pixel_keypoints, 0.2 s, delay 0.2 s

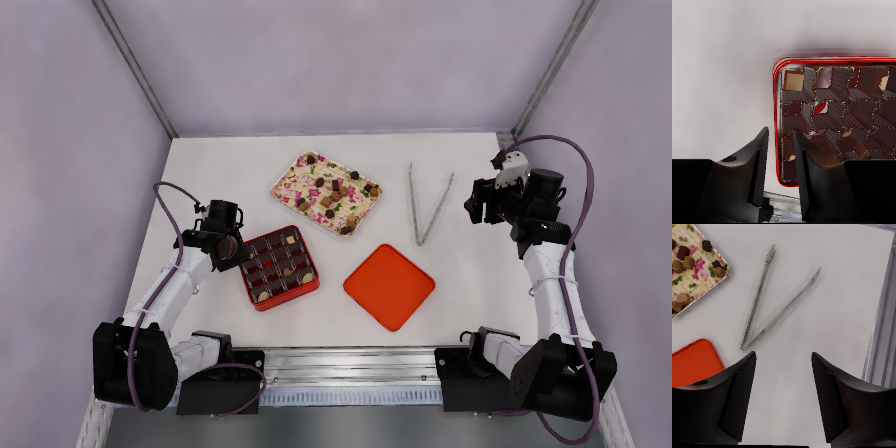R 340 -55 887, -22 -46 86, 96 -24 12, 61. L -250 91 955, -10 6 99, 92 -38 12, 28. Camera 966, -2 -50 -87

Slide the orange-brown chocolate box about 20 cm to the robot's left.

R675500500629470501658459499 L397556524412556520396564520
